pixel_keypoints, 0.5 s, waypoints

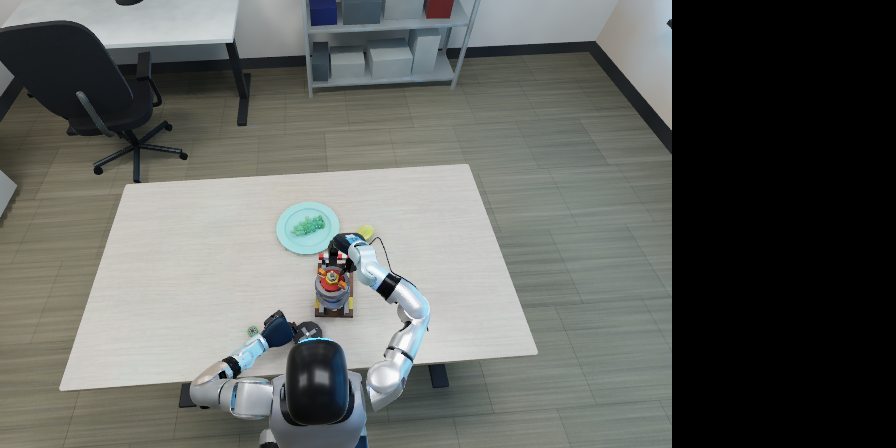R 7 128 1080, -54 78 32, -51 -60 61, 31, tips -55 63 113, -52 101 120, -62 49 36. L -181 335 1217, -13 -6 99, 97 -20 12, 28, tips 2 63 123, 2 100 130, 42 42 54. Camera 1215, -1 -56 -83

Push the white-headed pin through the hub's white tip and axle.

R524516496506571501498556495t500499500i500500500m500500500 L445670514454647513437654512t500500500i500499500m500500500
